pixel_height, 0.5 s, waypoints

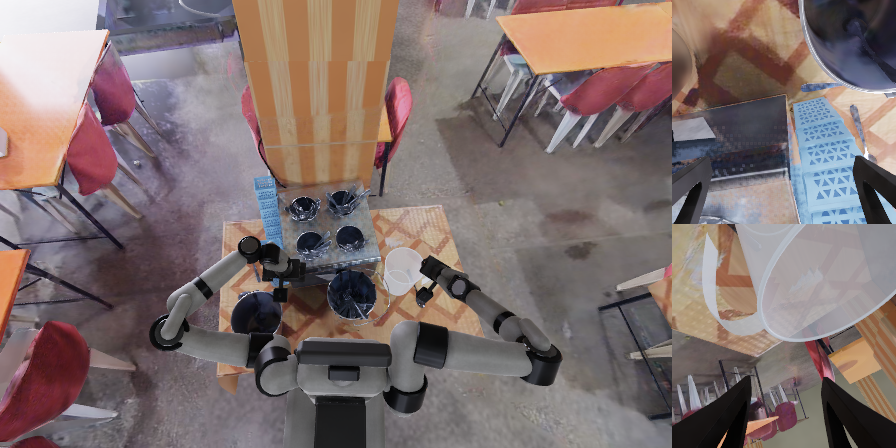R 348 1155 495, -9 78 62, -85 -38 36, 44. L -149 1130 434, -1 100 1, -100 -1 2, 89. Camera 1398, 1 87 50, 100 -2 0

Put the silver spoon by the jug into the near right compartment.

R440291152496462471501 L286278268500500500501
